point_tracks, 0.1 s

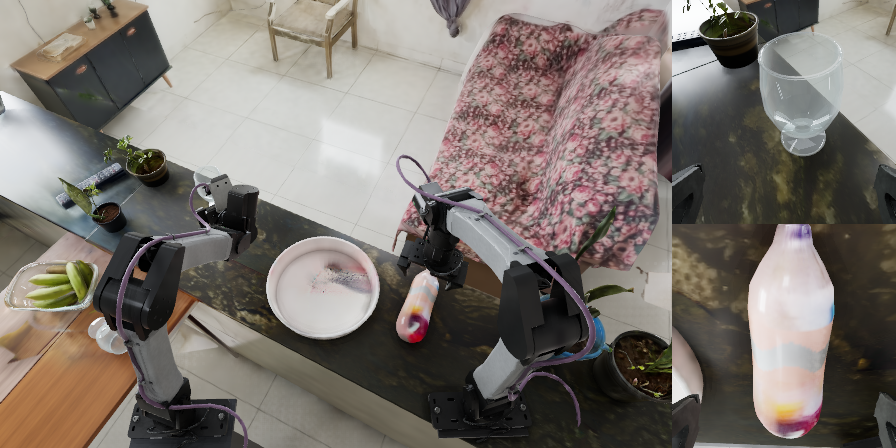R 207 124 881, -3 65 76, 92 31 -23, 90. L -299 -52 1000, -52 -39 76, 84 -41 36, 89. Camera 914, -2 -57 -82
0: (439.6, 246.5, 0.790)
1: (403.9, 270.4, 0.894)
2: (451.1, 287.1, 0.869)
10: (235.0, 221.9, 0.909)
11: (239.6, 196.0, 1.020)
12: (199.6, 212.3, 0.981)

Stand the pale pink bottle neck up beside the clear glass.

0: (438.6, 249.0, 0.793)
1: (403.2, 273.9, 0.894)
2: (450.3, 291.0, 0.867)
10: (216.4, 221.0, 0.863)
11: (229.6, 199.7, 0.982)
12: (185.2, 212.2, 0.945)
